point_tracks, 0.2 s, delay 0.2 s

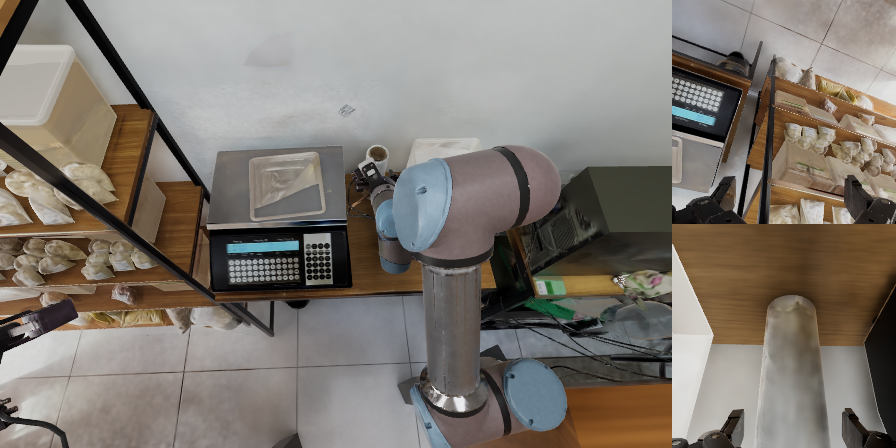R 121 -151 1043, -3 -48 88, -100 4 -1, 79. L -410 130 471, -20 -2 98, -92 34 -18, 87. Camera 1018, 0 -43 -90
0: (382.1, 189.3, 0.938)
1: (392.6, 173.2, 1.044)
2: (359.8, 174.6, 1.042)
10: (-41.9, 354.0, 0.354)
11: (-8.3, 335.2, 0.462)
12: (76.7, 304.6, 0.481)

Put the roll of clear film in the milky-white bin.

0: (380.5, 185.9, 0.960)
1: (390.9, 170.3, 1.066)
2: (358.8, 171.7, 1.065)
10: (-41.9, 354.0, 0.354)
11: (-8.4, 335.2, 0.462)
12: (76.7, 304.6, 0.481)
